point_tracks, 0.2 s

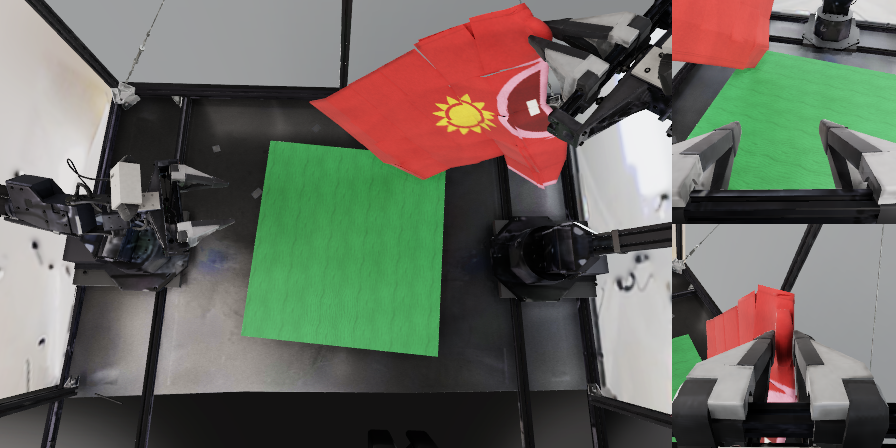R 225 -204 427, -64 -64 43, 63 -76 -18, 12. L -190 -36 670, 92 -10 39, 20 95 -23, 60. Camera 962, 1 -23 -97
0: (654.1, 89.5, 0.375)
1: (533.7, 47.7, 0.430)
2: (554.9, 23.0, 0.424)
10: (146.0, 208.8, 0.624)
11: (227.3, 225.1, 0.661)
12: (220.8, 180.7, 0.679)

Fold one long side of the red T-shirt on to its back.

0: (653.9, 89.7, 0.375)
1: (537.4, 43.5, 0.429)
2: (550.8, 27.9, 0.425)
10: (145.9, 208.6, 0.624)
11: (227.2, 225.0, 0.661)
12: (220.7, 180.6, 0.679)
